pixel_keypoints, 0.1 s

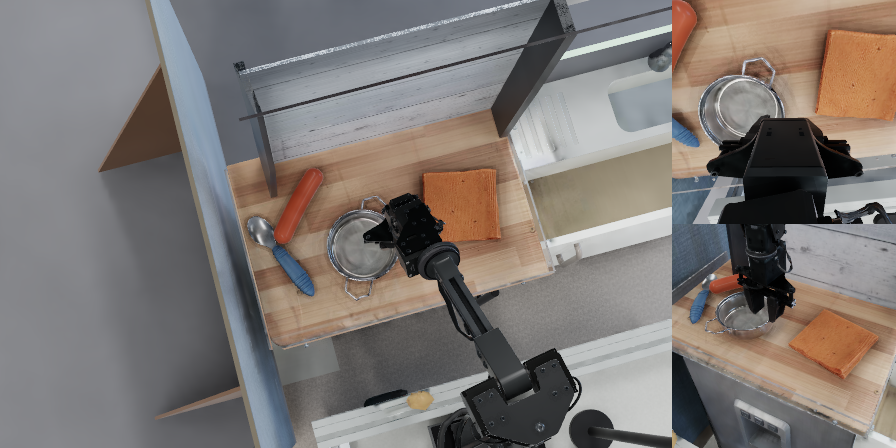R 84 21 1259, 0 18 98, 99 -12 3, 30. Camera 1300, 0 -17 -99

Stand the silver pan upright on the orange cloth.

R569500502546528502579521502
